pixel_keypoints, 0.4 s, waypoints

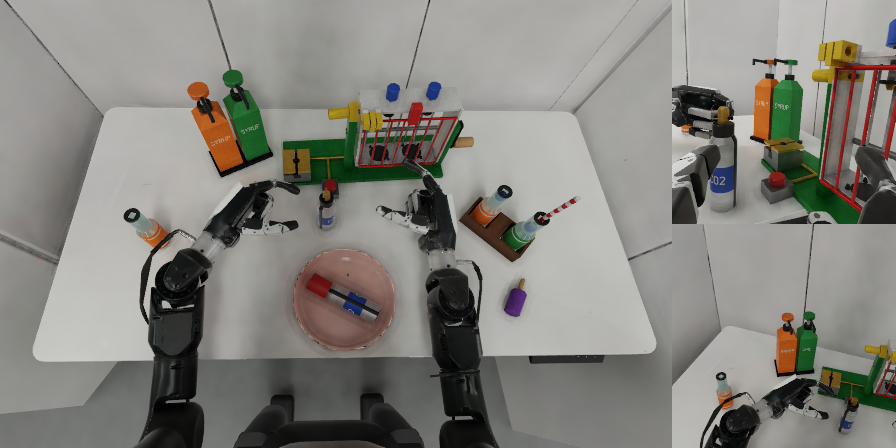R 112 -72 676, -88 -47 4, 46 -83 31, 99, tips 0 87 186, 2 211 176, 0 118 110, -25 125 117, -49 124 113. L -82 -31 669, 99 6 16, 0 -95 32, 54, tips 6 113 192, 5 185 187, 10 119 114, 34 124 118, 58 125 113. Camera 717, 3 -40 -92

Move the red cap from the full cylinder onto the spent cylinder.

L387485440456483478450535487t500500500i500500500
